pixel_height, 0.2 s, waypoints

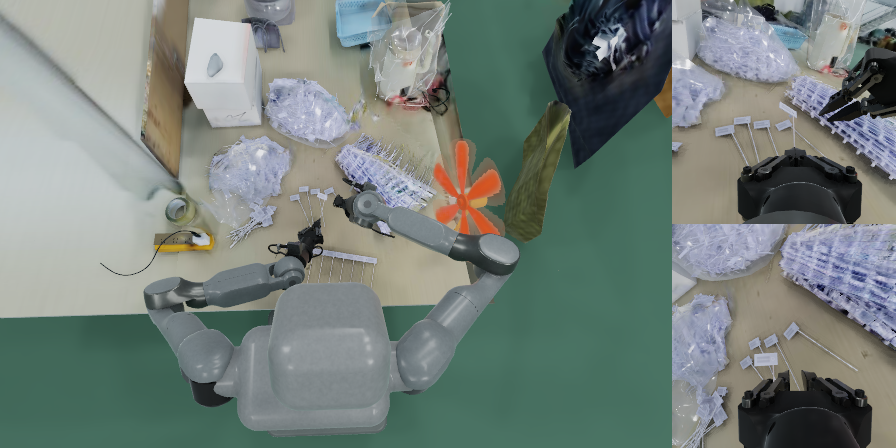R 14 1220 542, -31 85 42, 87 43 -23, 19. L -48 1248 491, 28 48 83, 95 -24 -18, 1. Camera 1346, 1 93 36, 100 -1 0

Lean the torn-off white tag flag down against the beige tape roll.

R337204127500500499501 L304219123489485496499
